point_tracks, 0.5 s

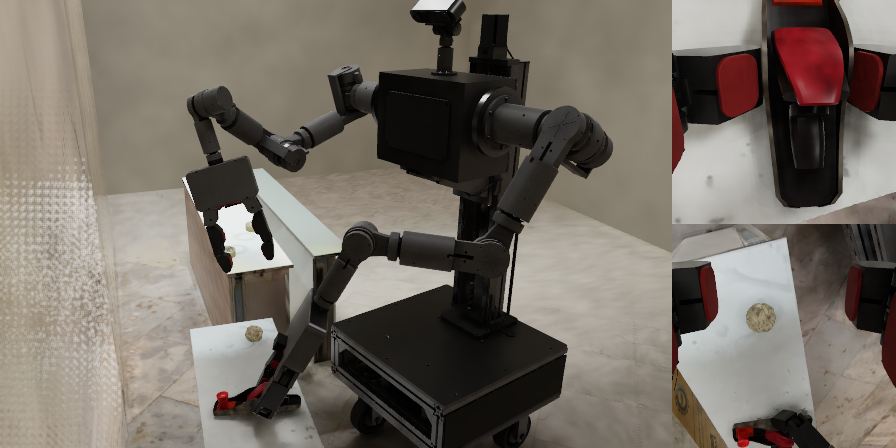R -251 103 1687, 28 94 22, 96 -28 -1, 106. L -175 414 1342, -49 82 30, 5 -31 95, 33. Base. Camera 1357, 0 -94 -34
0: (234.9, 220.7, 1.660)
1: (227.0, 266.4, 1.687)
2: (269.3, 253.9, 1.686)
10: (283.5, 366.8, 1.306)
11: (261.1, 399.4, 1.367)
12: (256.9, 413.7, 1.316)
base: (0.000, 0.000, 0.000)

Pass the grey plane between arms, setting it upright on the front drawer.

0: (234.9, 220.7, 1.660)
1: (227.1, 266.4, 1.687)
2: (269.3, 253.9, 1.686)
10: (282.1, 365.5, 1.304)
11: (261.6, 390.1, 1.395)
12: (252.3, 420.9, 1.285)
